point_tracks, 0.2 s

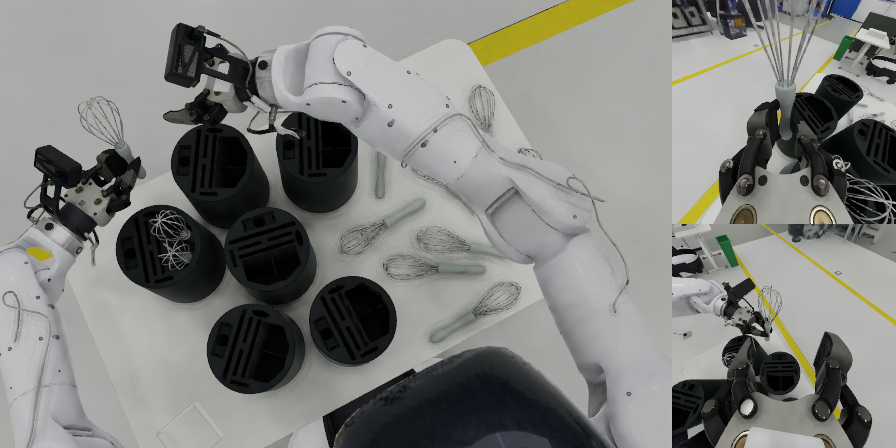R -227 -189 827, -94 -1 35, 9 -97 21, 84. L -334 -102 969, 53 -77 36, 85 47 -25, 11. Camera 1227, 0 -21 -98
0: (249.2, 82.0, 0.785)
1: (167.3, 123.1, 0.816)
2: (178.5, 54.3, 0.838)
10: (80.3, 217.4, 0.926)
11: (138.2, 165.5, 0.965)
12: (123.8, 157.0, 0.973)

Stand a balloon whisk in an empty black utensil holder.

0: (249.2, 82.0, 0.785)
1: (167.3, 123.5, 0.816)
2: (178.6, 54.0, 0.838)
10: (94.7, 204.7, 0.935)
11: (148.4, 150.8, 0.969)
12: (138.9, 144.8, 0.973)
